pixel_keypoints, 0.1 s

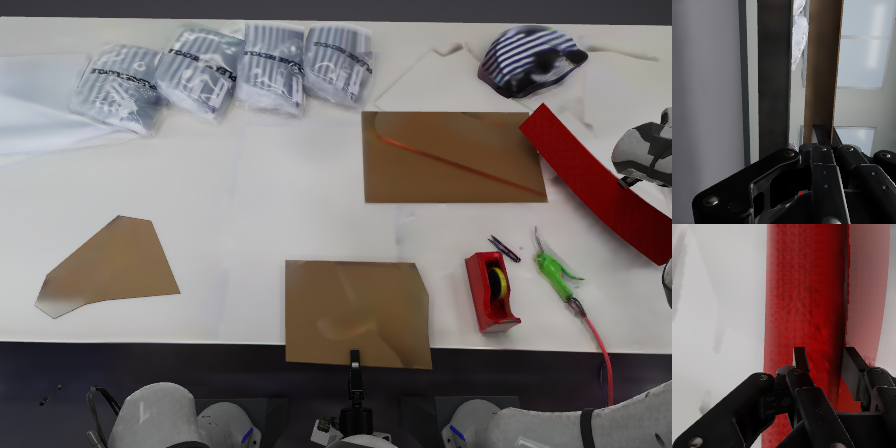R 750 -114 853, 24 24 94, -82 56 7, 32. L 45 321 817, -1 -92 39, 1 -39 -92, 3. Camera 902, 0 -38 -92

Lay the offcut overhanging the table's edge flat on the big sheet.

R824404500795430501789437499 L522783432520695440519694433
